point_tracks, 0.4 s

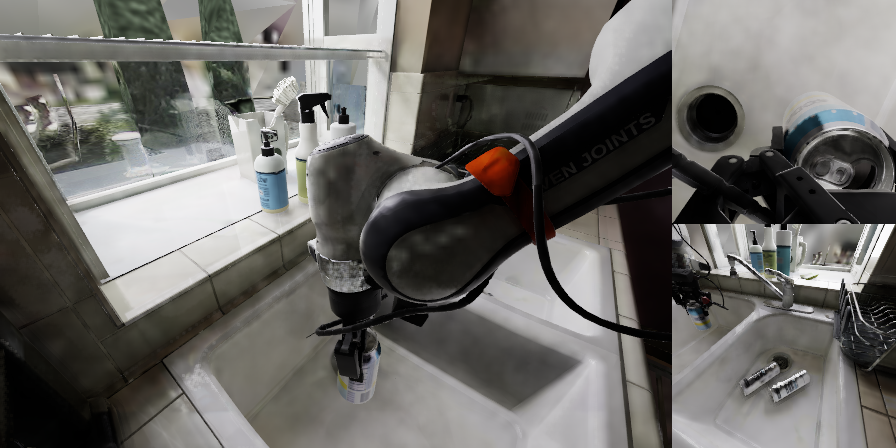R 41 219 439, 10 90 42, -31 43 -85, 65. Camera 400, 0 -85 -52
0: (355.6, 300.4, 0.389)
1: (366.5, 337.5, 0.475)
2: (354.7, 382.0, 0.403)

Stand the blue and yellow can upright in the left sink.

0: (310.7, 362.3, 0.433)
1: (328.0, 385.3, 0.521)
2: (310.0, 432.8, 0.450)
